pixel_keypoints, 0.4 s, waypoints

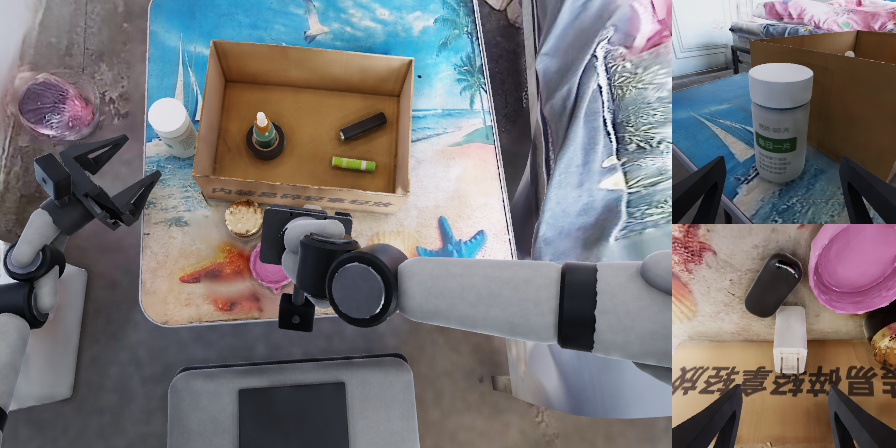R -34 5 661, 1 -16 99, -99 -12 -1, 53. L -282 -92 706, 72 -65 24, 69 71 -15, 71. Camera 737, 5 -24 -97

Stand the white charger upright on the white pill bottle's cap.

R467532505502508504445497503 L231484499324438498281368499
